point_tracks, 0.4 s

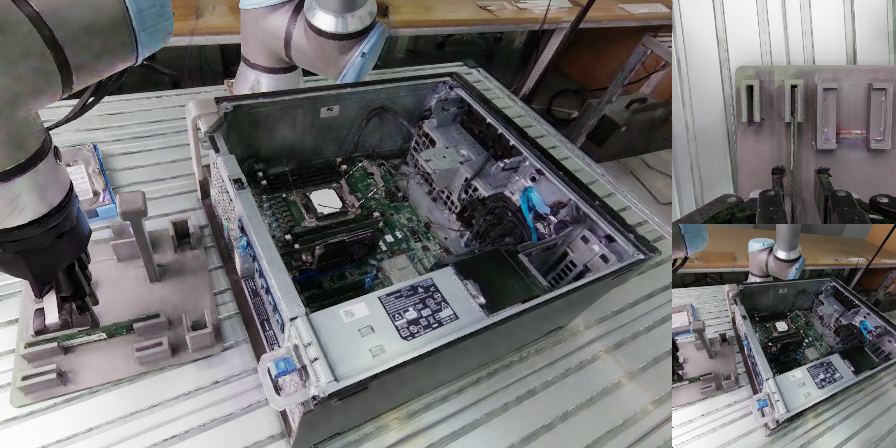R -265 91 429, -15 65 74, -35 -74 57, 24. Camera 494, 16 -65 -74
0: (42.1, 239.2, 0.340)
1: (85.8, 328.5, 0.417)
2: (85.8, 292.6, 0.442)

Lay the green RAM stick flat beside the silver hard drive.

0: (57.5, 266.0, 0.368)
1: (95.9, 344.7, 0.445)
2: (95.3, 310.4, 0.470)
